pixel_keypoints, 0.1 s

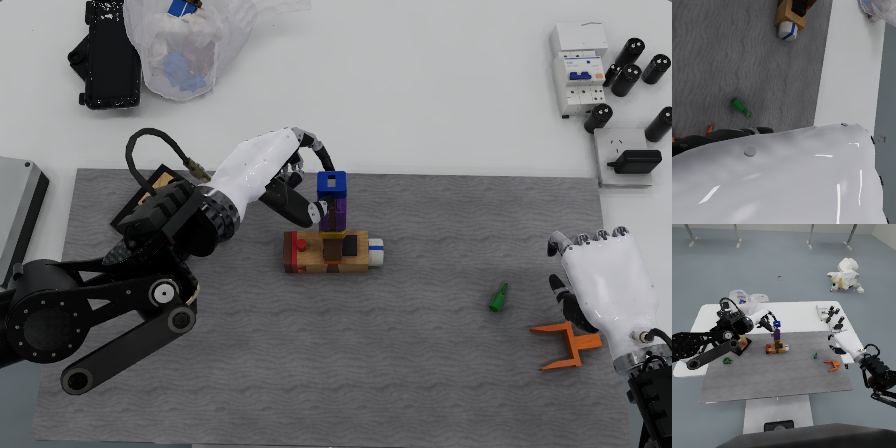R 259 51 818, -49 -11 87, -16 -96 -21, 23, tips -56 115 184, -63 164 203, -63 120 151, -83 124 141, -103 129 132. L -7 -44 761, 86 18 47, -1 -93 37, 27, tips 36 114 188, 39 178 198, 43 127 147, 64 131 139, 85 135 132. Camera 977, 0 -36 -93

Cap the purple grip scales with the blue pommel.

R801591500716592500712535499t500500500i500499500m500500500 L395409506494432499494456513t500500500m500500500
